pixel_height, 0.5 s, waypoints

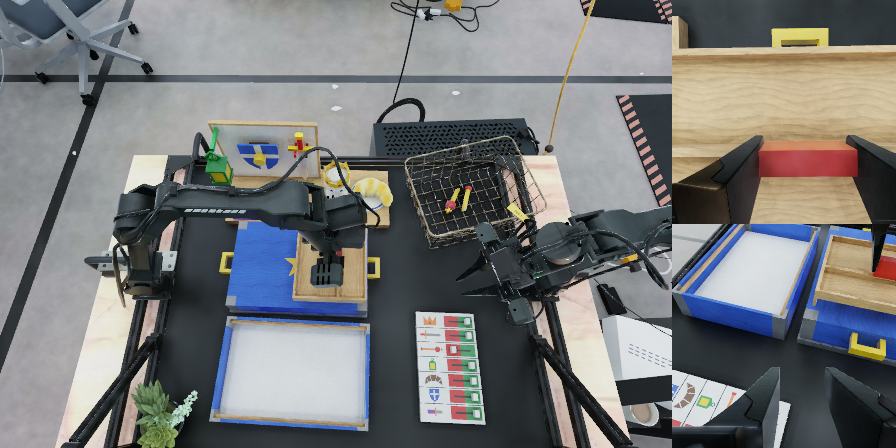R 244 699 191, -80 56 -19, -24 -1 97, 24. L 6 770 283, 34 94 -1, -4 0 -100, 44. Camera 910, 0 91 42, 100 0 0

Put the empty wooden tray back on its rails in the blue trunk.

R465286211500500500501 L293328139499501500456
